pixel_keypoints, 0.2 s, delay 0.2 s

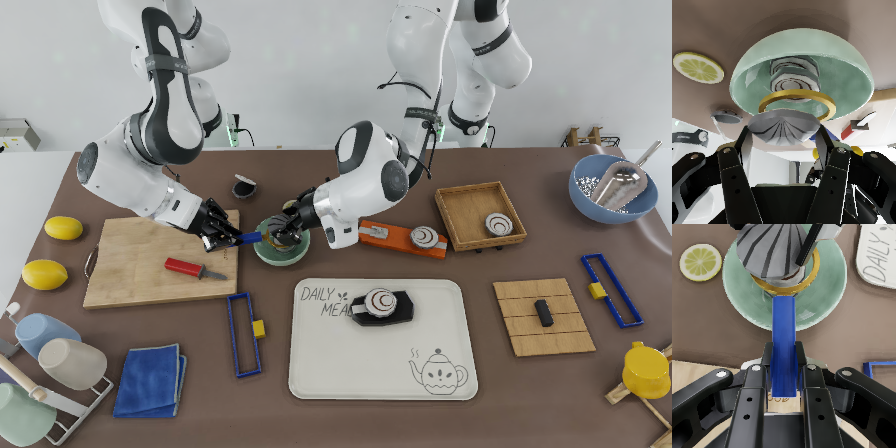R -224 30 962, 55 38 74, 23 79 -57, 20. L -124 -1 979, -66 21 72, -32 79 -53, 64. Camera 891, 1 -58 -81

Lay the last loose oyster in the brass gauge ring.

R359489500400514494402526506 L479486499441516507448495486
